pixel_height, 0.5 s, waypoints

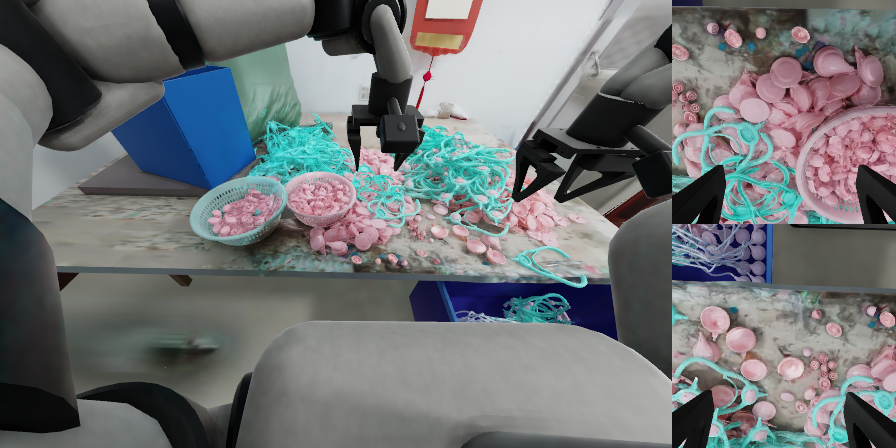R 330 192 256, 0 100 0, -100 0 0, 68. L 78 188 339, 0 100 0, -100 0 0, 69. Base. Camera 452, 1 72 70, 100 -1 0

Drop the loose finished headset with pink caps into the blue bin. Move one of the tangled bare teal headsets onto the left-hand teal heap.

R541195260499499500502 L377164264500501500501 B525503500
